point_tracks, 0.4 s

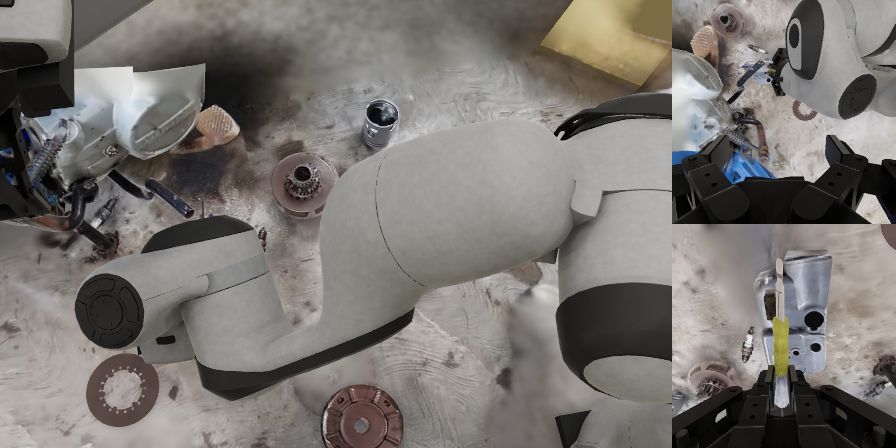R -185 60 936, 6 -6 100, -99 12 6, 11. L -246 -54 560, 1 38 93, 15 92 -37, 85. Camera 1019, 0 -38 -93
0: (175.8, 280.0, 0.817)
1: (212.4, 266.7, 0.935)
2: (190.0, 269.4, 0.937)
10: (-38.9, 72.5, 0.449)
11: (35.4, 215.9, 0.540)
12: (37.2, 103.3, 0.579)

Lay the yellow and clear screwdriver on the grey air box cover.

0: (164.2, 274.4, 0.849)
1: (194.6, 263.4, 0.969)
2: (181.0, 266.3, 0.970)
